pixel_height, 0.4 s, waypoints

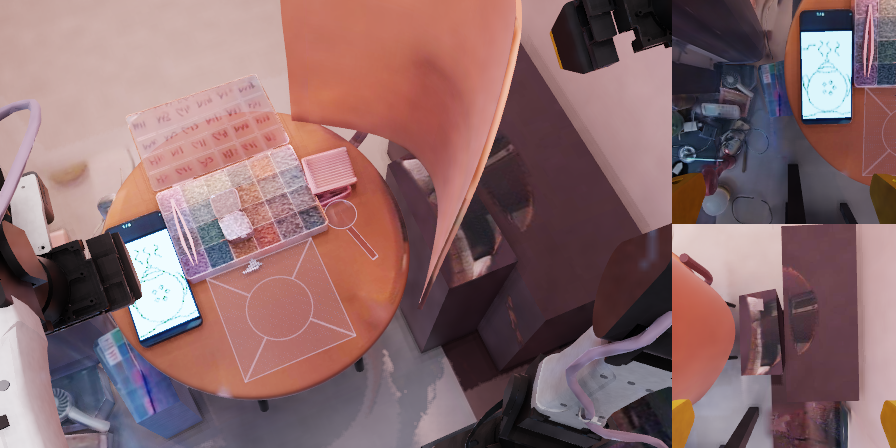R 260 484 433, -18 89 41, 93 3 36, 94. L -246 575 210, -13 94 31, 92 0 39, 85. Camera 785, 0 90 44, 100 0 0

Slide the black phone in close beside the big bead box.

done
